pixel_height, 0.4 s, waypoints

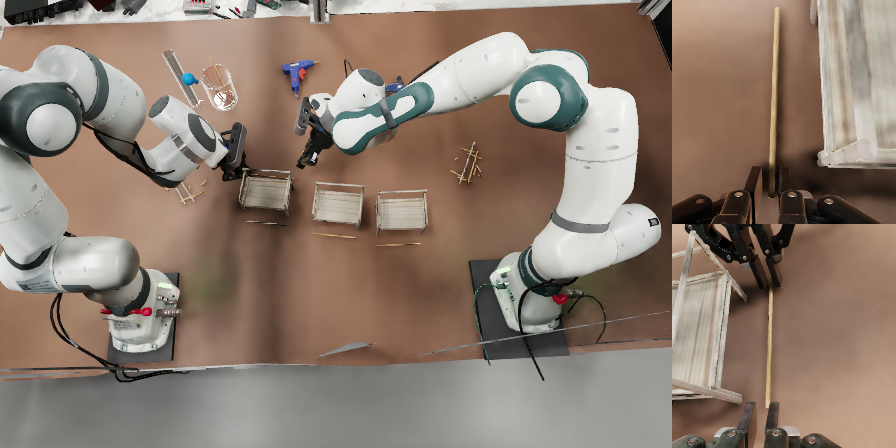R -99 1073 578, -52 83 -20, 10 30 95, 11. L -272 1130 576, 41 91 -4, -11 1 -99, 16. Camera 1145, 0 94 34, 100 0 0

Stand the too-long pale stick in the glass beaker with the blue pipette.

R304153116501500500500 L248173016499501499500
